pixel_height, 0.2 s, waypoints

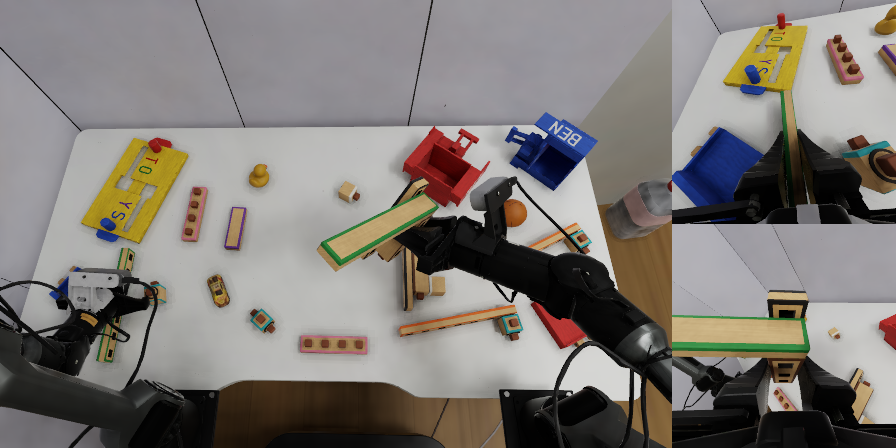R 82 577 244, -80 35 50, 60 58 55, 31. L -464 824 241, -1 65 76, 100 3 -1, 15. Camera 854, -3 92 40, 100 4 0

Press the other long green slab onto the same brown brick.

R407228277500500500469 L123282028500501498485
